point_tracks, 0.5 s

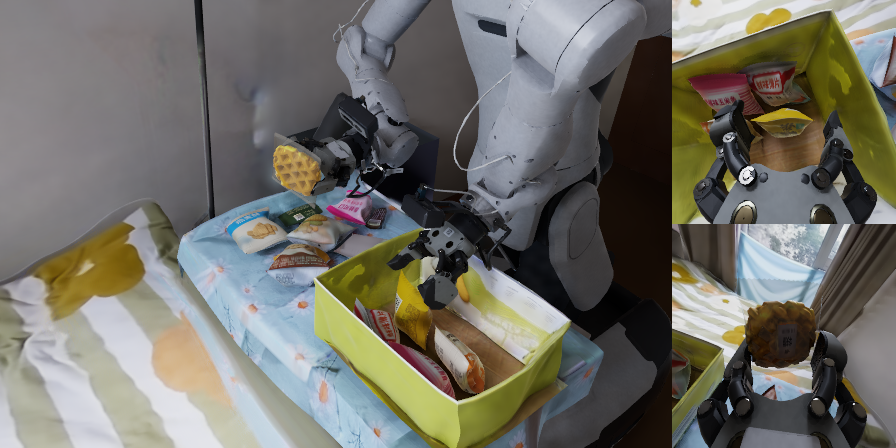R -66 -82 912, -67 34 -67, -67 -66 34, 83. L 114 96 888, -70 71 3, -40 -43 81, 99. Camera 711, 0 -82 -57
0: (343.8, 154.7, 0.992)
1: (316.2, 193.7, 0.895)
2: (275.4, 154.0, 0.930)
10: (461.8, 230.5, 0.885)
11: (390.1, 265.9, 0.936)
12: (428.2, 304.9, 0.840)

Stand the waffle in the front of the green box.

0: (343.9, 154.6, 0.992)
1: (315.8, 193.2, 0.895)
2: (275.6, 154.3, 0.929)
10: (445.0, 158.5, 0.832)
11: (370.2, 200.6, 0.884)
12: (419.8, 243.8, 0.810)
